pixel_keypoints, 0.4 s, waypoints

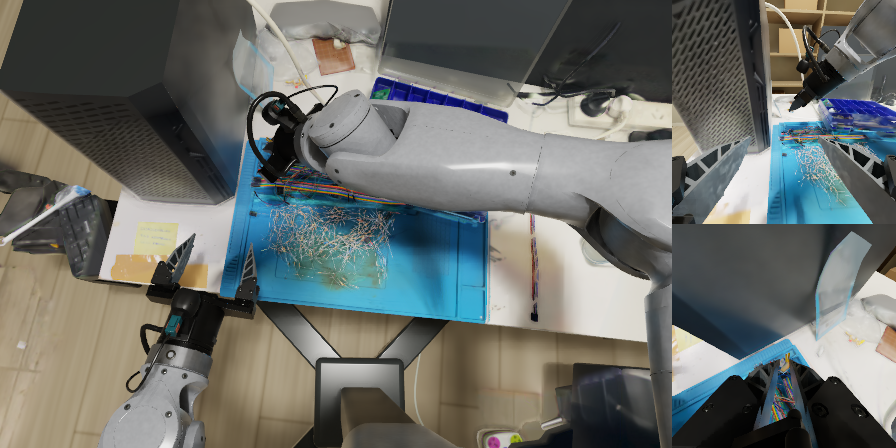R -106 -134 711, -52 -16 84, 60 -77 22, 11. L -164 33 620, 15 -84 52, 99 15 -4, 83. Camera 743, 1 -27 -96

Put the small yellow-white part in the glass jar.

R475380484435387486444370484 L361654500
